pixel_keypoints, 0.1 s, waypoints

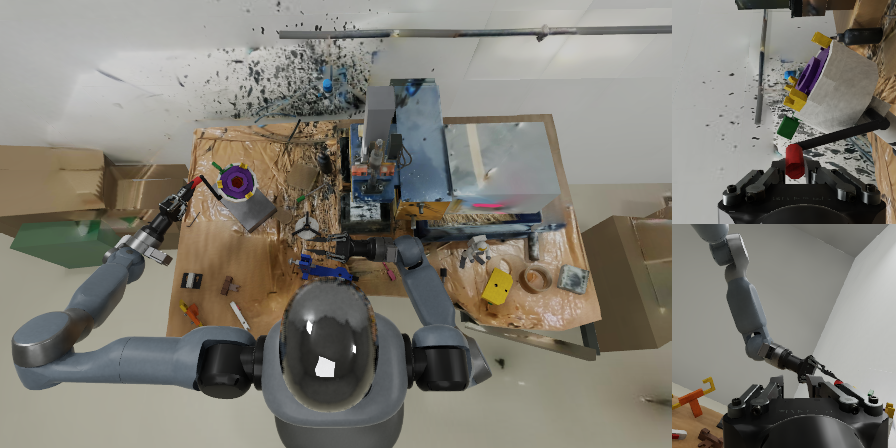R -78 61 1093, -99 -7 -14, 8 -99 -8, 25. L -437 -117 1153, 51 -80 30, 1 36 93, 20. Camera 1283, -1 -36 -93

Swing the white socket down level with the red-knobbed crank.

R514535499473545500474517499 L333492495360447488357442502
